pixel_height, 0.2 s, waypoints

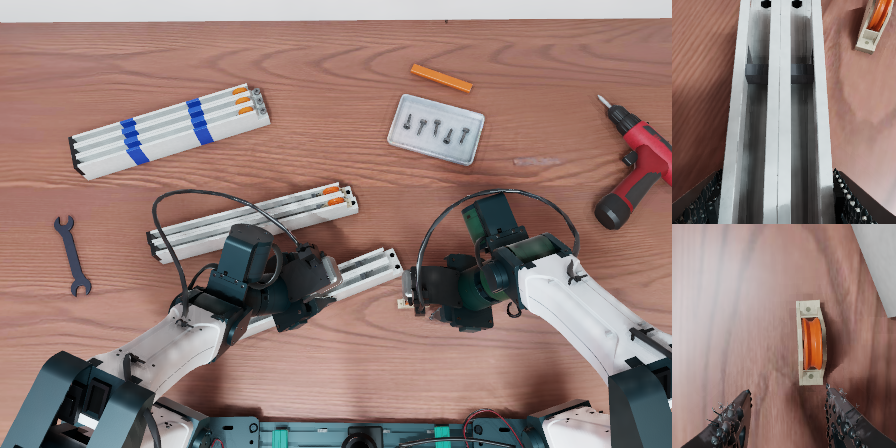R 121 857 178, -45 89 -4, -2 4 100, 35. L -54 858 208, 66 70 26, 36 0 -93, 42. Camera 900, -4 94 34, 100 4 0

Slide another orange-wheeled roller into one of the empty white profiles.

R431299045503499506499 L322287041500500500458
